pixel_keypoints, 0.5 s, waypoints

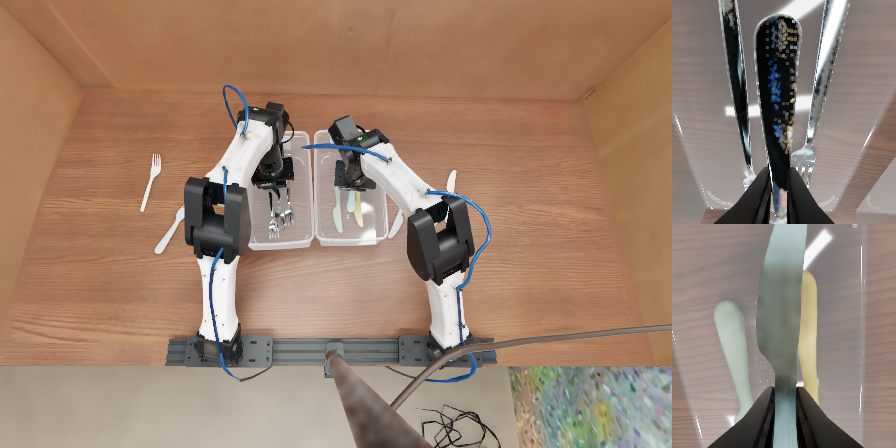R 45 -105 919, -4 18 98, 100 8 2, 14. L -154 -89 906, 1 48 88, 99 -13 6, 10. Camera 899, 4 -32 -95

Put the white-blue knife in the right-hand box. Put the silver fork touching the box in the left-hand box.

R517431533510452529517452529 L437415538447457532440458532
